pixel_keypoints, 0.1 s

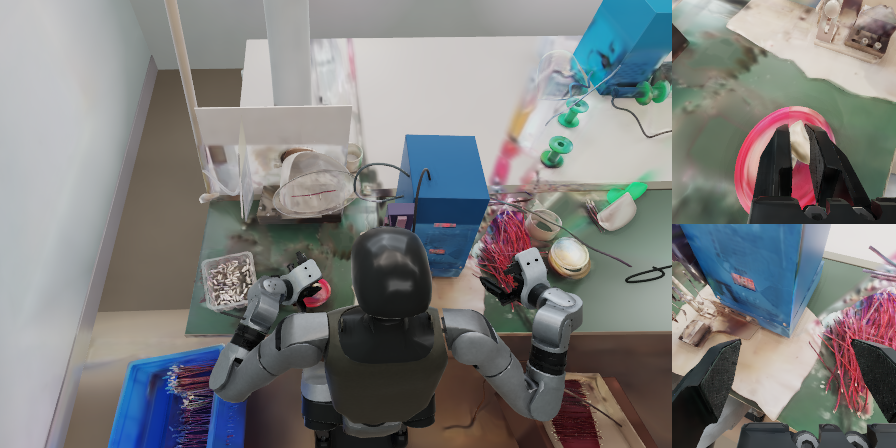R 352 104 976, -37 -32 87, 91 -33 26, 82. L -42 148 1081, 61 3 79, 47 79 -39, 11. Camera 1060, 2 -53 -85

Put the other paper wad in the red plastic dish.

R704610500 L446599499483597502479584499
